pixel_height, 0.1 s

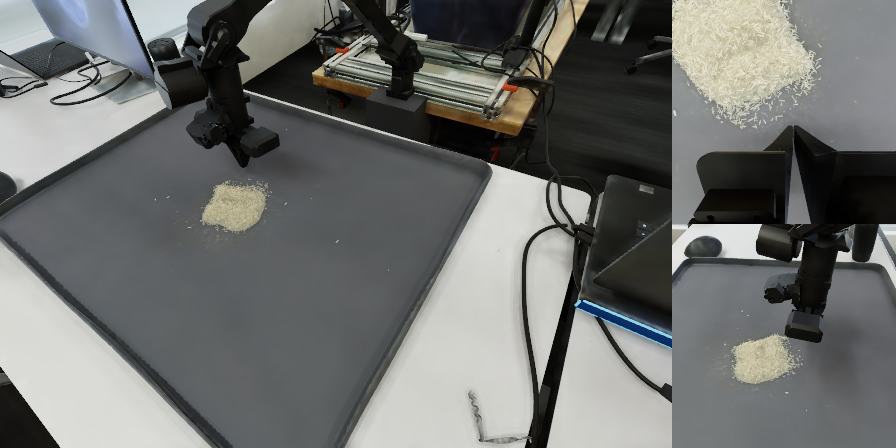R -221 417 549, -7 99 -8, -76 0 65, 0. Camera 457, -6 75 66, 100 7 0

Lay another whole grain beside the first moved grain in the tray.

R245163041499498501500
